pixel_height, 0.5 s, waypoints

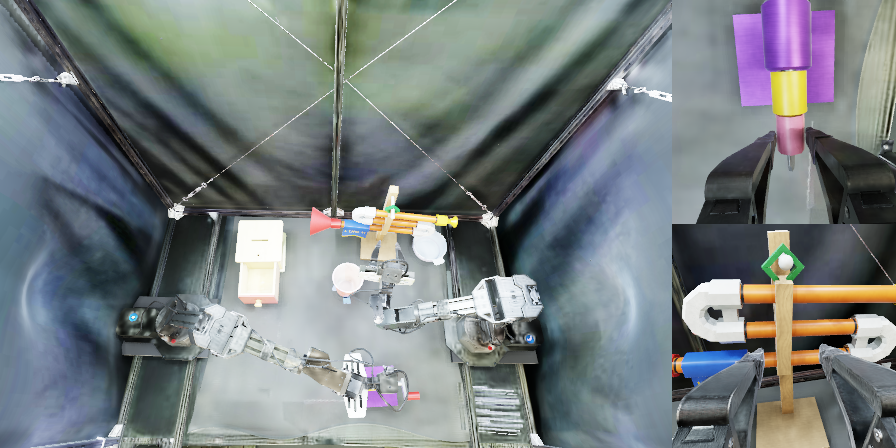R 174 956 420, 14 0 99, 99 1 -14, 40. L 95 1112 57, 29 96 1, 5 -1 -100, 23. Camera 1225, 2 89 45, 100 -3 0

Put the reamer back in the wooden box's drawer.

R388245269500500500501 L345386128501498502477
